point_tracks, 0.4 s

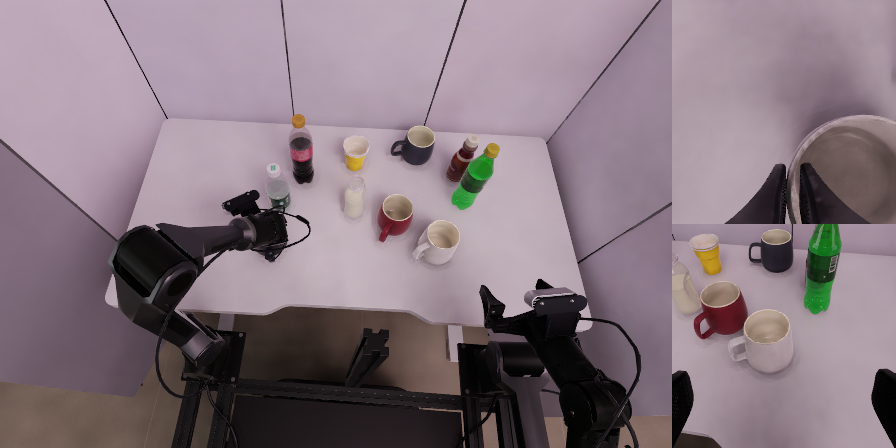R 319 119 686, -11 -55 83, 99 -7 9, 100. L -205 25 926, -37 7 93, 82 -43 36, 7. Camera 925, 2 -46 -89
0: (552.6, 344.0, 0.587)
1: (481.6, 293.1, 0.681)
2: (545.0, 287.2, 0.692)
10: (260.8, 231.4, 0.815)
11: (256.7, 231.7, 0.931)
12: (246.6, 236.7, 0.921)

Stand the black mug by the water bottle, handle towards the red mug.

0: (552.6, 344.0, 0.587)
1: (481.6, 293.0, 0.681)
2: (545.0, 287.2, 0.691)
10: (261.4, 232.9, 0.819)
11: (264.4, 229.9, 0.943)
12: (238.5, 242.4, 0.917)
